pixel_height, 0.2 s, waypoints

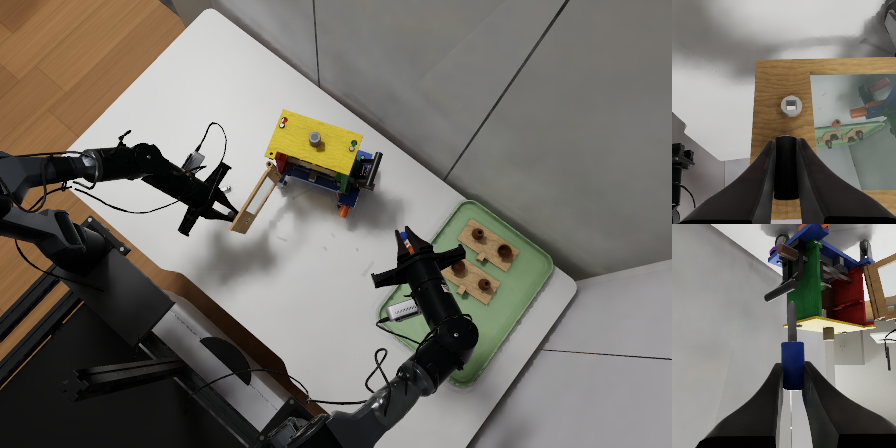R 120 902 175, -27 50 83, -95 1 -31, 14. L -222 1041 251, 63 73 -28, 53 -13 84, 15. Camera 1191, 0 98 22, 100 0 0

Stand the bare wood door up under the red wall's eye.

R384208304497493499486 L231211157494500503485
